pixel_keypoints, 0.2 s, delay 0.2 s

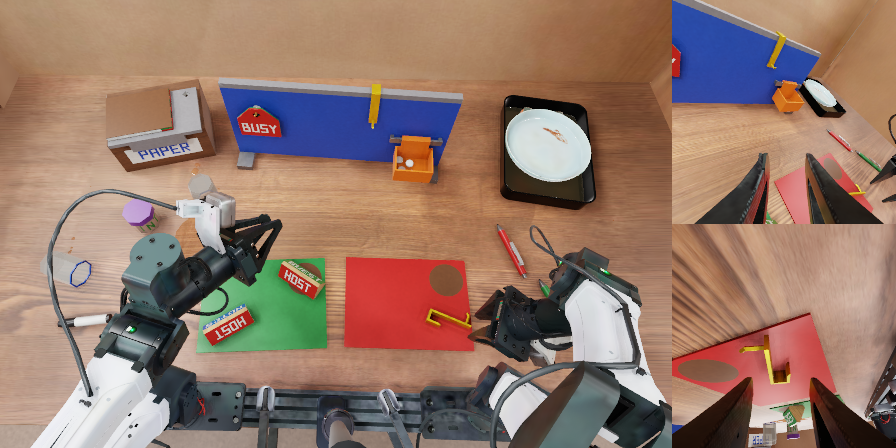R 248 177 739, -46 31 83, -39 77 -50, 40. L -104 2 658, 66 -55 51, 71 26 -65, 26. Camera 799, 1 -45 -89

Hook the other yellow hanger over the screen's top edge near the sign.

R705634492647618491639662500 L369573500443509498423496502
